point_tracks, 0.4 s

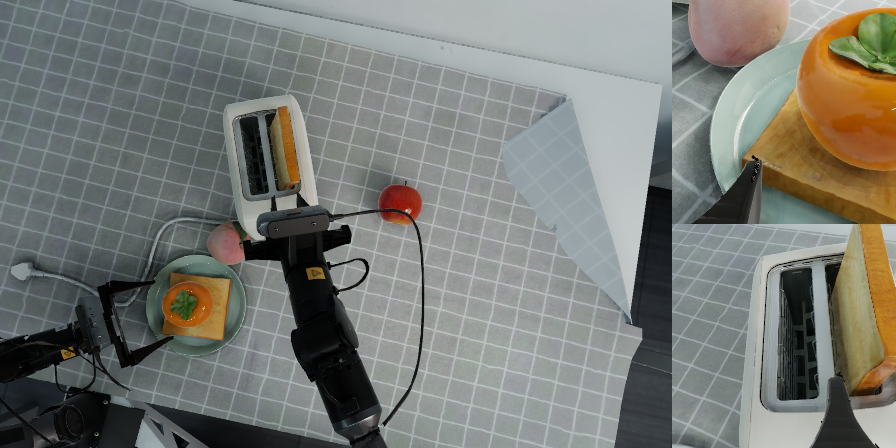R -69 -27 694, -26 -72 64, 97 -15 22, 31. L -320 157 861, 85 -26 45, 34 94 -10, 97. Camera 922, 1 -10 -99
0: (306.0, 270.5, 0.616)
1: (270.5, 207.6, 0.688)
2: (305.2, 202.6, 0.699)
10: (83.3, 336.4, 0.806)
11: (166.5, 343.4, 0.855)
12: (146.8, 280.8, 0.867)

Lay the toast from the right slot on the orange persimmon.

0: (313.0, 261.5, 0.621)
1: (276.8, 197.9, 0.690)
2: (310.9, 193.5, 0.701)
10: (87.2, 336.2, 0.809)
11: (169.6, 345.7, 0.856)
12: (151.7, 281.9, 0.868)
